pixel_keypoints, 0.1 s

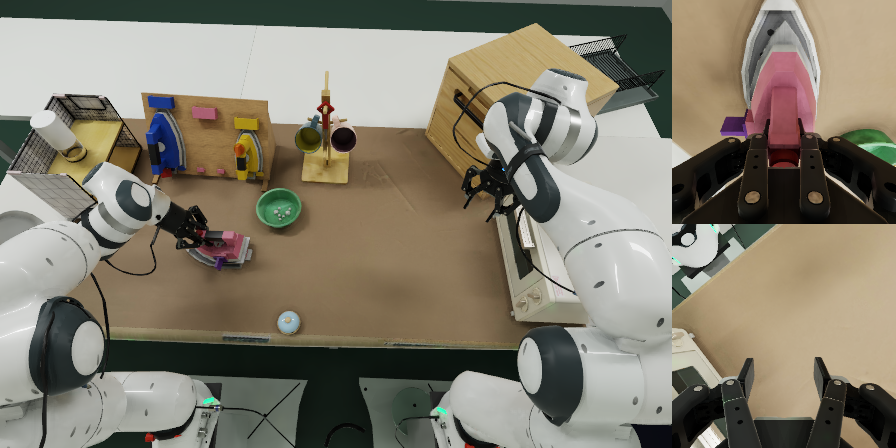R 346 -30 897, -20 69 69, -76 -55 34, 58. L -368 45 1068, 50 46 73, 11 -87 48, 25. Camera 1046, 1 -48 -88

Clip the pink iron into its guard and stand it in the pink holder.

R666424500656495498626468501 L336494502370519496368528507
